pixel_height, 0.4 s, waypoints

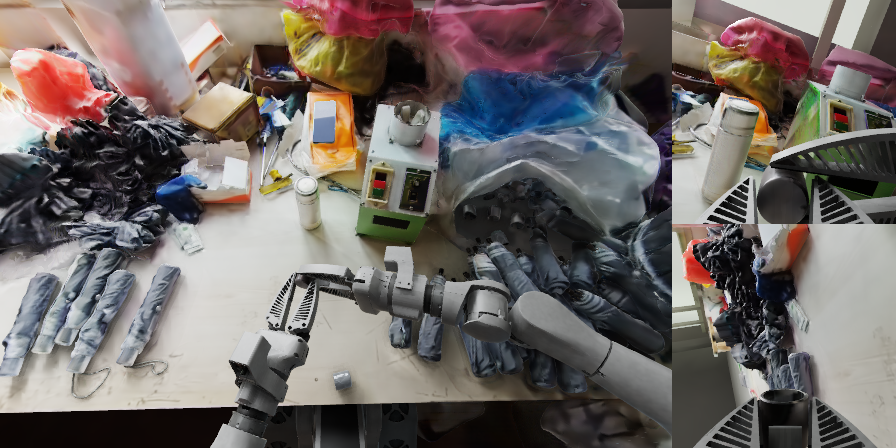R -50 609 211, -91 32 27, 26 94 -24, 35. L -59 609 200, 28 15 95, 92 -31 -23, 39. Camera 798, 1 88 48, 100 -1 0

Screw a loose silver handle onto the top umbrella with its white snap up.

R309276188500500500465 L304281188500500500461
